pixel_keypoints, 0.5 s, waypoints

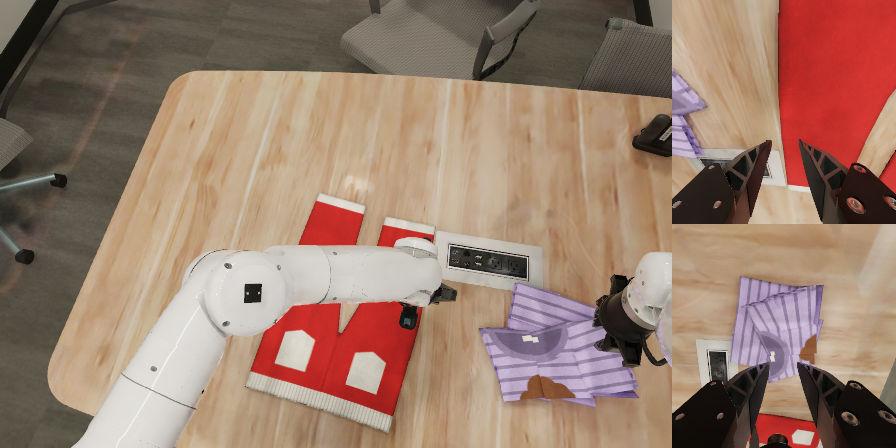R 453 191 875, 0 46 89, -13 88 -46, 35. L 176 144 1048, 20 27 94, -95 -20 26, 32. Camera 1054, 0 -46 -89

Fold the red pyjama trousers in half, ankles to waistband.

R792631500755642499759683502 L583595535572602532599613530
